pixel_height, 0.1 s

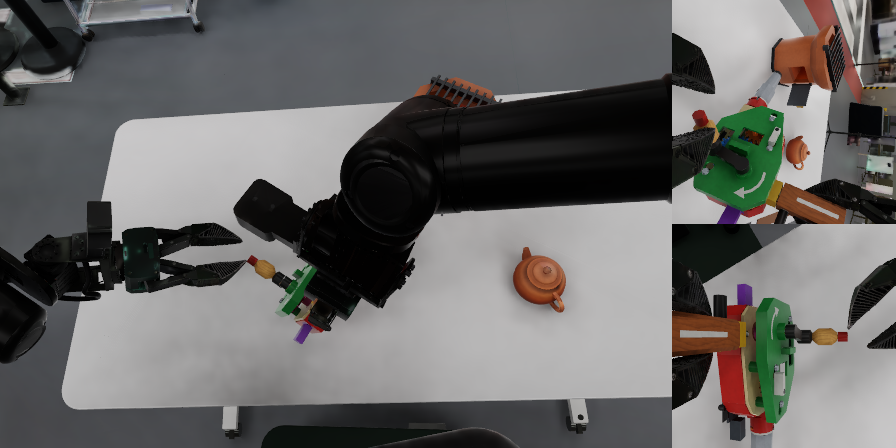R -60 654 192, -17 98 10, 54 1 84, 32. L -215 706 287, 89 40 21, 25 -4 -97, 34. Camera 854, -8 90 42, 100 9 0

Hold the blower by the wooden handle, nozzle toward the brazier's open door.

R349302206500500497468 L238252147500500500501
